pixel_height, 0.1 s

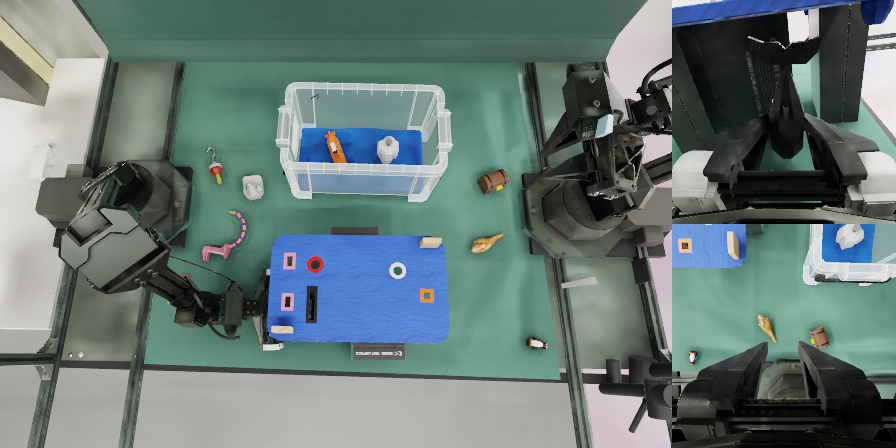R 304 562 268, -42 91 1, 2 0 100, 30. L -55 816 85, 100 -7 -1, 0 9 -100, 29. Camera 873, -1 95 30, 100 1 0

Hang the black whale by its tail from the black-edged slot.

R549164311 L313308060501500500471
